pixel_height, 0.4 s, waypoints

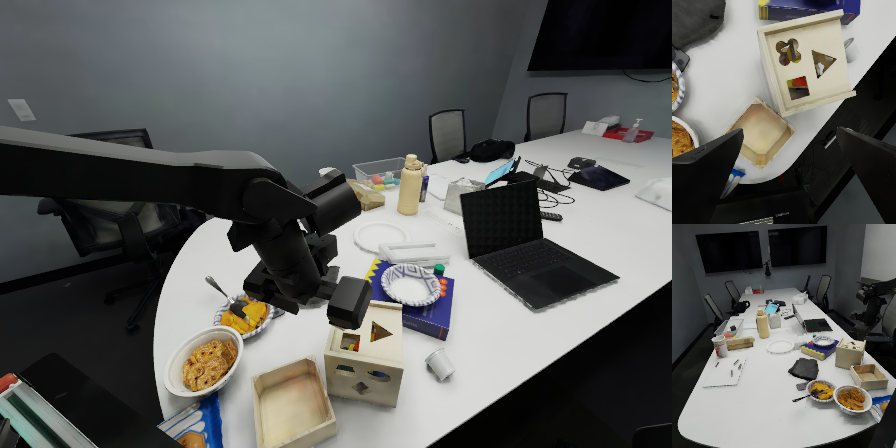R -39 330 263, 20 97 12, 89 -13 -44, 86. Camera 567, -1 52 85, 100 3 0

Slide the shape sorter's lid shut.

done
